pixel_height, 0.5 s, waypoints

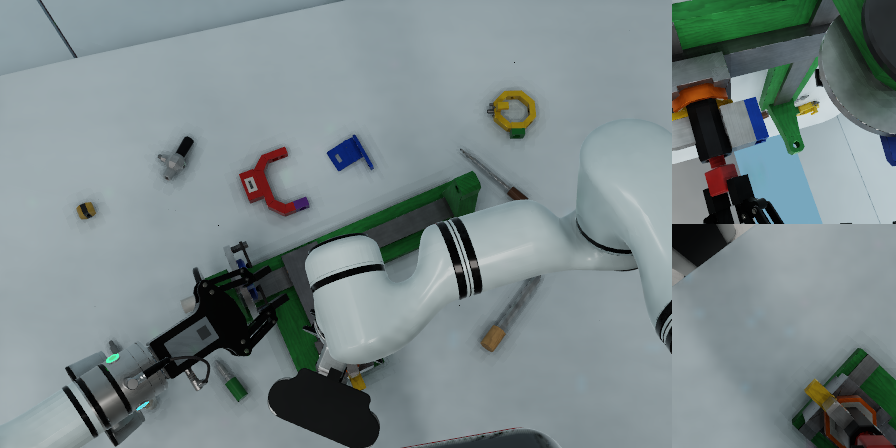R 11 930 126, 1 100 1, -92 0 40, 18. L -73 871 174, 77 23 59, -52 -30 80, 28. Camera 1063, 0 96 27, 100 0 0

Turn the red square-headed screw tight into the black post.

R346343130499544499482 L267290193500500500501
